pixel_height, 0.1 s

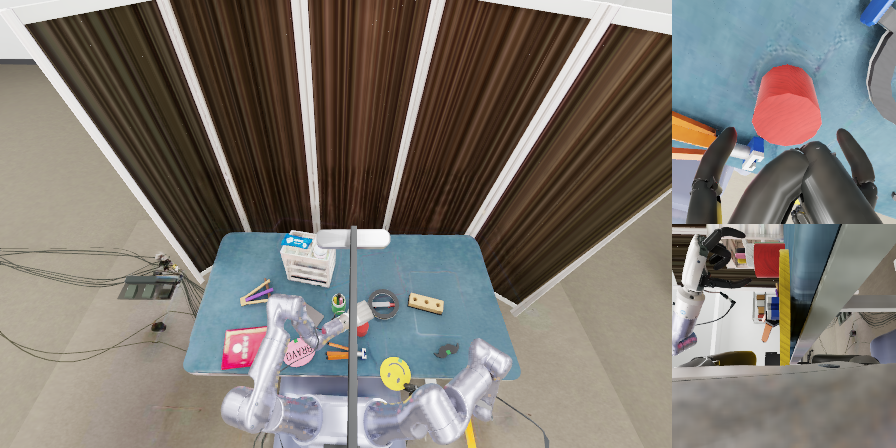R 271 1285 187, -79 1 61, 1 100 -1, 43, tips -16 93 120, -32 124 143, -31 74 86, -43 74 67, -58 71 57. L 104 1204 417, 11 97 -21, 87 1 49, 80, tips 26 80 135, 44 145 145, 34 77 77, 47 83 63, 62 81 51. Camera 1289, 0 79 62, 100 0 0

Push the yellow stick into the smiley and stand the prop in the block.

R403385004500498500497t500499501i500500500 L361322085500500500505t500501500i500500500
